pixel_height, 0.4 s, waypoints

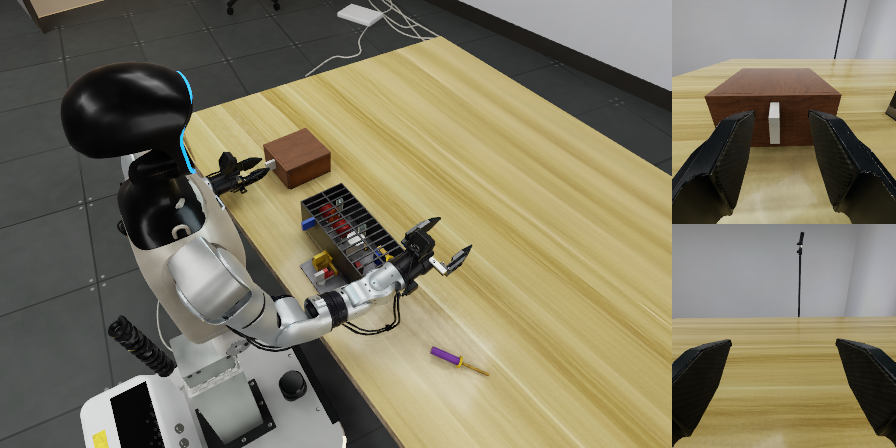R 220 640 520, 80 -17 58, 59 2 -81, 78. L -183 726 810, 83 -4 55, 55 1 -84, 37. Camera 790, 0 76 65, 100 0 0

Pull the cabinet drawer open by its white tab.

R451235150 L255170047496498504496
